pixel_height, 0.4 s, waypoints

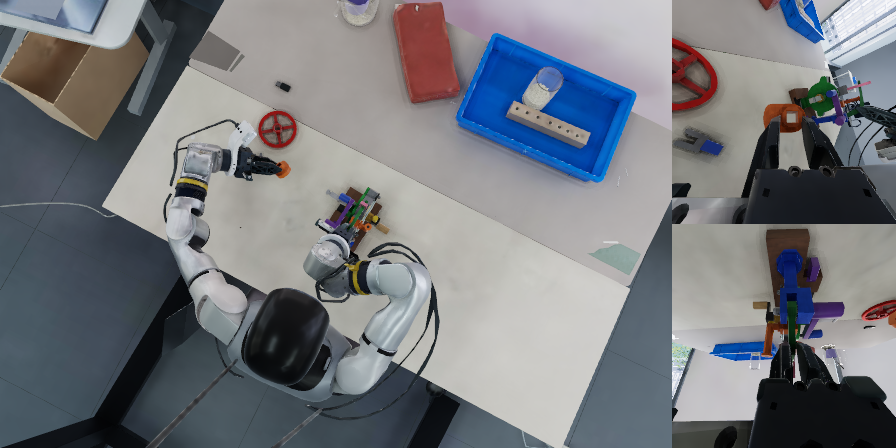R 28 1317 223, 32 79 53, -84 -1 54, 7. L -133 1364 373, 89 46 1, 37 -71 -60, 21. Camera 1468, 0 98 17, 100 0 0

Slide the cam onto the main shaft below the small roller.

R349229151500500500493 L301172099457479461479
